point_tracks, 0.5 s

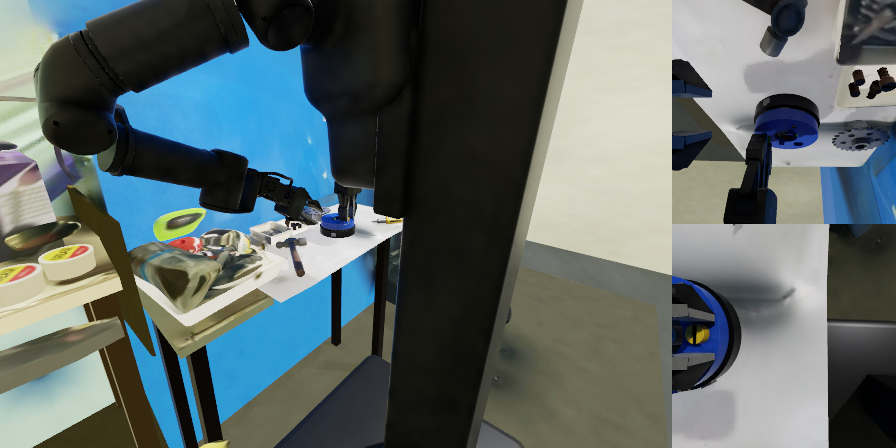R 39 -28 1011, -1 94 33, -62 26 -74, 28. L -61 -25 860, 56 33 76, 39 -91 11, 29. Camera 393, 0 -94 -35
0: (348.3, 179.9, 0.971)
1: (351.8, 213.9, 1.029)
2: (343.2, 217.3, 0.993)
10: (285.4, 198.4, 0.768)
11: (317.9, 207.2, 0.862)
12: (311.0, 223.0, 0.857)

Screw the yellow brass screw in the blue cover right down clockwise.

0: (347.8, 179.5, 0.974)
1: (343.9, 212.8, 1.036)
2: (350.5, 217.0, 0.994)
10: (285.4, 198.4, 0.768)
11: (318.0, 207.0, 0.862)
12: (310.9, 223.1, 0.857)
